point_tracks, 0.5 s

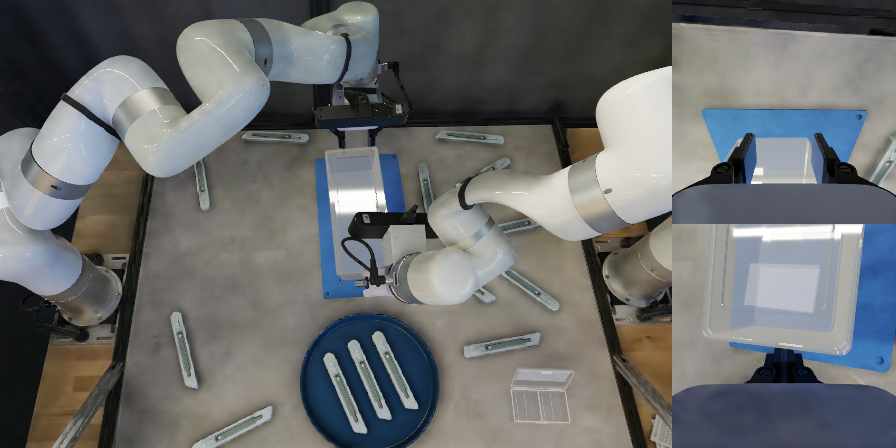R 68 112 964, -32 15 94, 94 -3 33, 0. L 45 -171 1103, 3 69 73, 100 -7 3, 50. Camera 978, -1 -43 -90
0: (399.3, 280.2, 0.851)
1: (366.9, 283.4, 0.960)
2: (376.6, 282.7, 0.967)
10: (357.0, 97.5, 1.016)
11: (372.9, 144.4, 1.104)
12: (340.6, 146.5, 1.102)

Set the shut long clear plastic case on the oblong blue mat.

0: (400.0, 281.3, 0.849)
1: (367.5, 284.4, 0.958)
2: (377.2, 283.7, 0.965)
10: (356.4, 95.8, 1.015)
11: (368.1, 143.2, 1.103)
12: (345.1, 144.7, 1.102)
